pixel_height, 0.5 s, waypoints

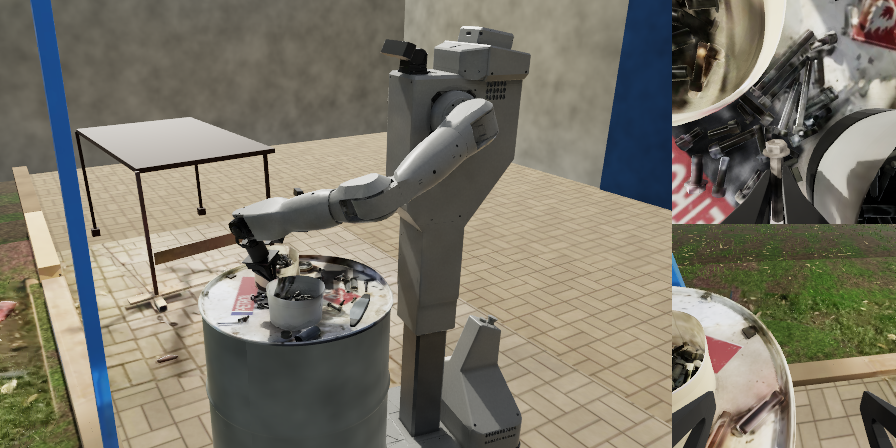R -183 733 2005, -88 33 -33, -35 -2 94, 89. L -196 791 1679, 35 92 20, 81 -19 -55, 7. Camera 875, 0 34 94, 100 0 0

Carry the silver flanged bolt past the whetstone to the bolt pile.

L271285063500500500493
